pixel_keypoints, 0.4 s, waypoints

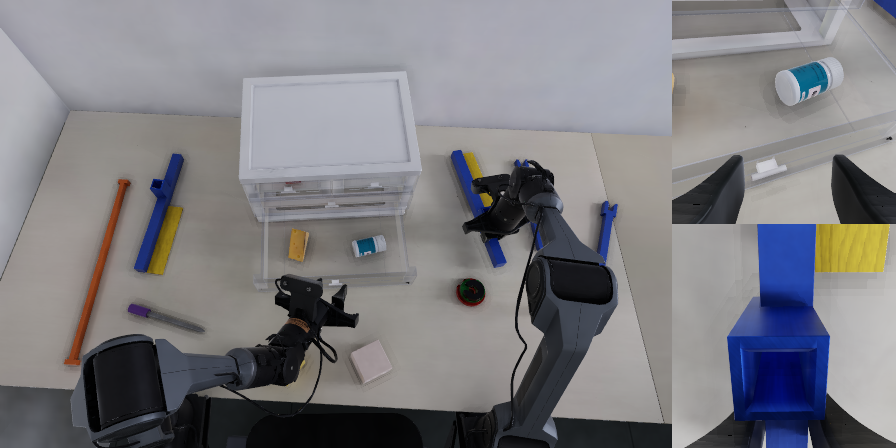R 348 25 972, 0 44 90, 98 -18 9, 22. L -10 128 860, 39 -43 82, 92 20 -34, 46. Camera 937, 0 -41 -91

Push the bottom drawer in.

R675472488651510492659507490 L487676515516612522481606508
